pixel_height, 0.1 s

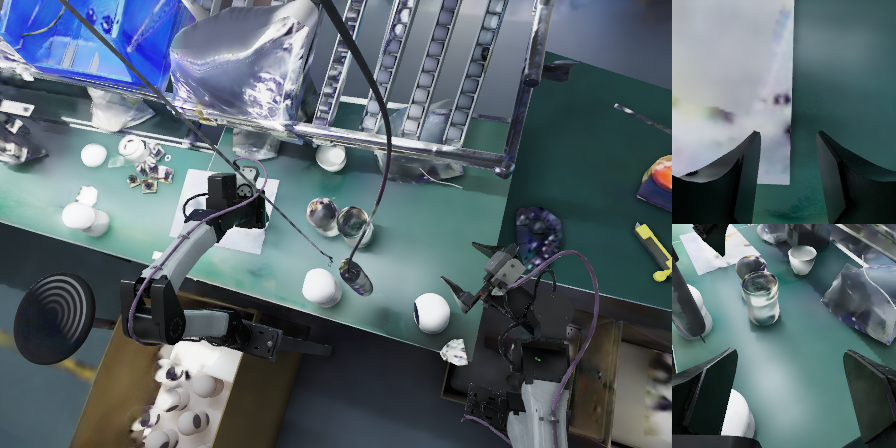R 41 883 198, -71 5 70, 70 1 71, 87. L -473 1074 400, 9 86 49, 98 1 -19, 45. Camera 1259, -22 92 31, 97 23 0

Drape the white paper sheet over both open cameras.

R462263376500500500501 L260213170507503497499
